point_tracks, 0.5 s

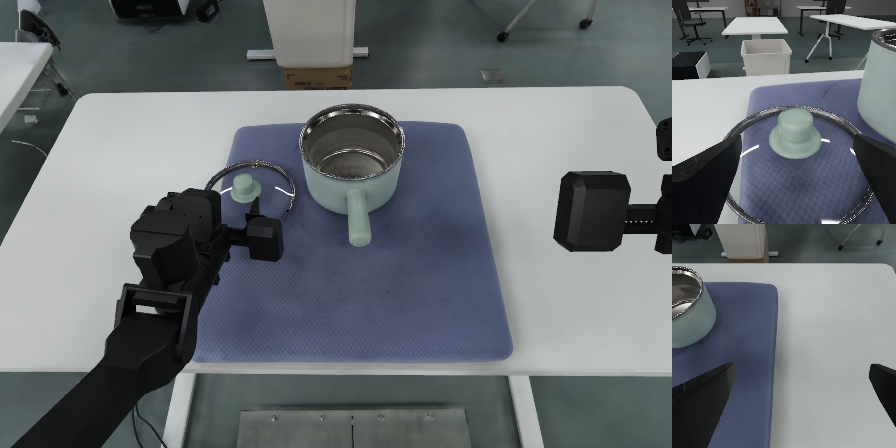R 274 -29 411, 1 -28 96, 100 -1 -1, 86. L -154 -32 632, 15 -65 74, 99 10 -10, 72. Camera 612, -3 -56 -83
0: (735.1, 230.3, 0.295)
1: (568.3, 193.5, 0.411)
2: (680.7, 192.5, 0.410)
10: (199.3, 260.6, 0.542)
11: (261.3, 205.1, 0.627)
12: (200.4, 198.9, 0.636)

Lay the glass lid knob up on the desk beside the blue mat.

0: (735.2, 230.4, 0.295)
1: (568.3, 193.7, 0.411)
2: (680.6, 192.6, 0.410)
10: (215.7, 236.9, 0.586)
11: (266.7, 186.9, 0.670)
12: (218.9, 182.2, 0.678)
